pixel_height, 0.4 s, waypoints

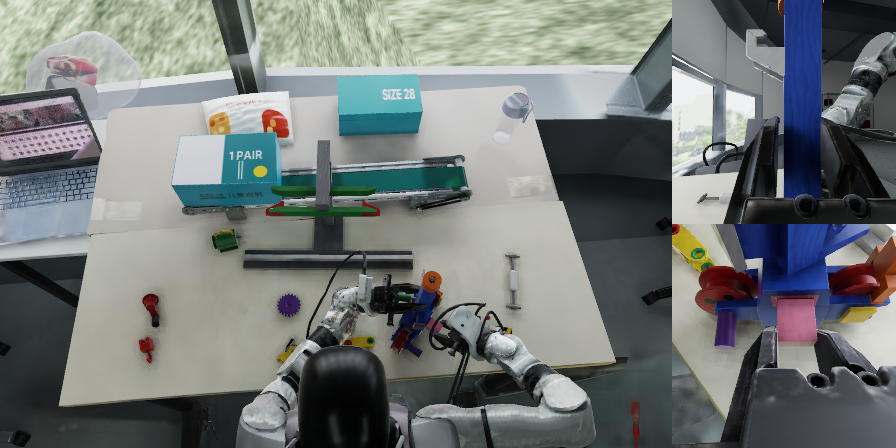R 202 1009 248, -61 67 43, 59 2 81, 24. L 149 888 281, 85 -52 -11, -13 1 -99, 24. Camera 1063, -1 90 45, 100 2 0

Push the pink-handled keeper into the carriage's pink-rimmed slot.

R438329054500500500476 L422299172499501501476
